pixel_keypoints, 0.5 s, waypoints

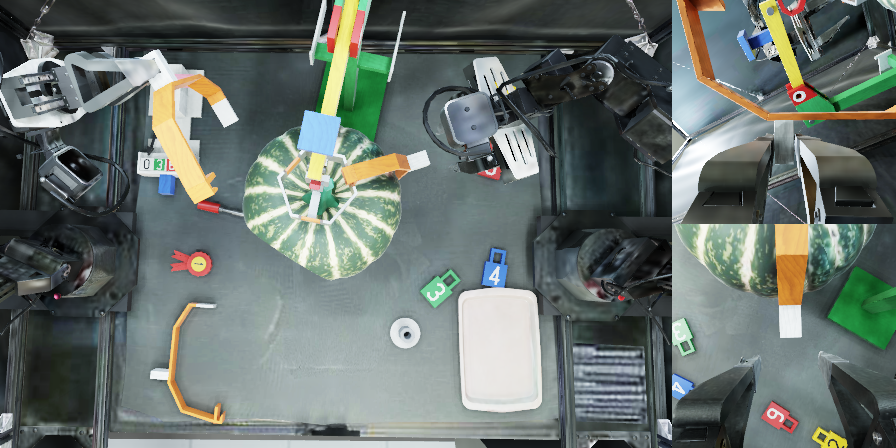R 158 -106 612, -48 22 85, -31 -95 7, 46. L -185 -157 443, 99 -13 -4, -2 -40 92, 13. Camera 853, 0 -9 -100

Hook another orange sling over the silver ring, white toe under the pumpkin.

R685330500621421500604351501 L269328777350271764345264799
